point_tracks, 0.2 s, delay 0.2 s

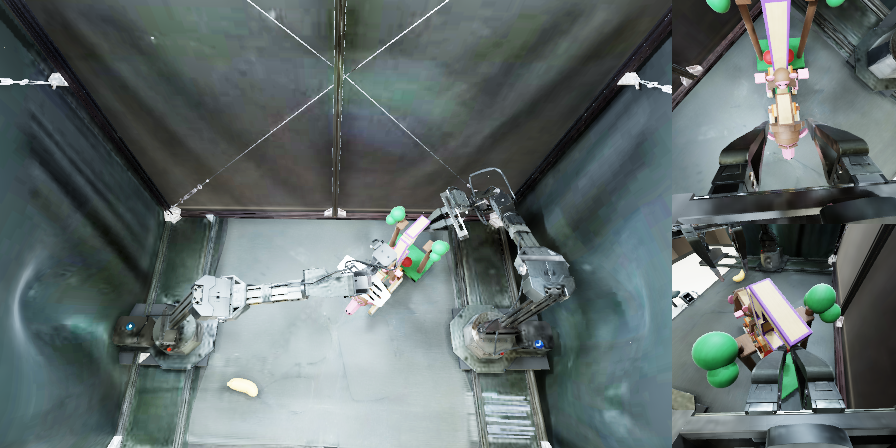R 268 12 1150, -89 38 25, -24 -86 46, 2. L 98 155 1061, 34 7 94, 71 64 -31, 50. Camera 1241, 2 -45 -89
0: (463.8, 212.3, 1.120)
1: (426.3, 231.0, 1.145)
2: (423.7, 224.7, 1.155)
10: (359.1, 283.1, 0.948)
11: (380.8, 288.7, 1.050)
12: (362.1, 271.5, 1.071)

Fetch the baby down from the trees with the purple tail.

0: (462.3, 210.2, 1.103)
1: (424.7, 230.1, 1.128)
2: (421.9, 223.5, 1.138)
10: (359.1, 283.1, 0.948)
11: (380.9, 288.9, 1.050)
12: (362.0, 271.4, 1.071)
